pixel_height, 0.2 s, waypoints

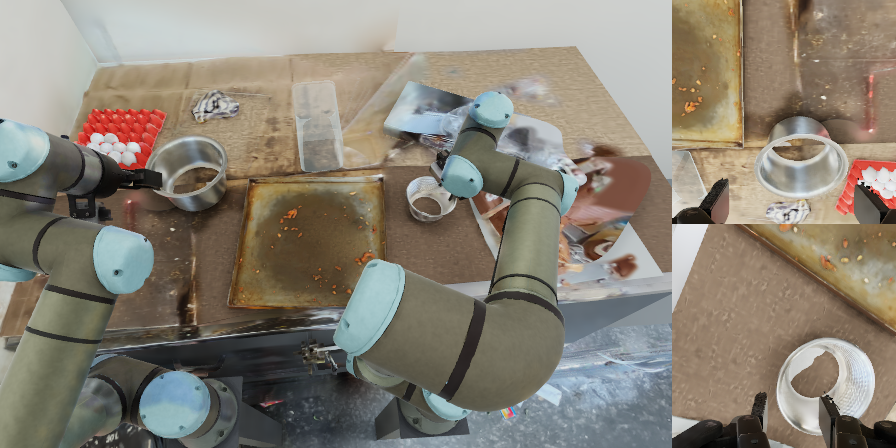R 283 823 597, -1 99 14, -50 -13 86, 40. L -403 619 461, -2 88 48, -100 0 -5, 87. Camera 1051, -1 86 51, 100 1 0

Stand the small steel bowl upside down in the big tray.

R441203153502542506499
